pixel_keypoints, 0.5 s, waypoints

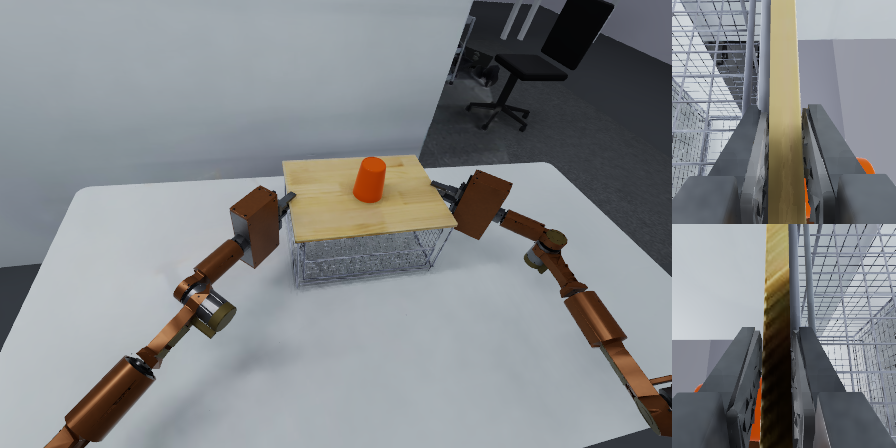R 247 -91 796, -84 -44 31, -9 68 73, 9. L -103 -54 716, 53 -59 61, 10 -67 -73, 9. Base. Head -12 48. Camera 681, 10 -68 -73

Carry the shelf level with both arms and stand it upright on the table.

R645477501602430483594462520 L418514505455449483455483525 B500500500 E500499
